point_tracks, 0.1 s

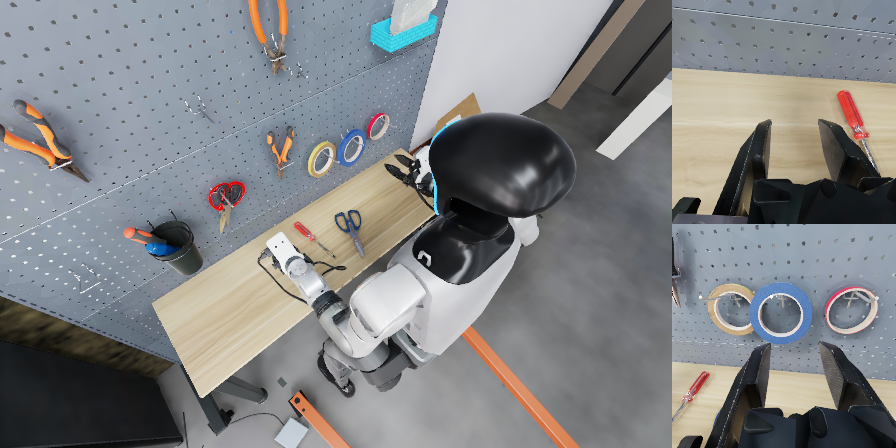R 159 -175 853, -74 -55 39, 67 -62 41, 42. L -154 75 852, -48 -27 84, 77 -58 26, 39. Camera 835, 0 -55 -83
0: (429.5, 183.1, 0.807)
1: (386.2, 167.8, 0.841)
2: (399.2, 156.1, 0.866)
10: (296.9, 267.3, 0.751)
11: (289.4, 244.6, 0.859)
12: (272.3, 257.2, 0.844)

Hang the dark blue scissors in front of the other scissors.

0: (429.6, 183.0, 0.806)
1: (386.1, 167.8, 0.840)
2: (399.3, 156.0, 0.866)
10: (313.4, 250.8, 0.777)
11: (310.4, 231.6, 0.890)
12: (294.5, 243.7, 0.883)
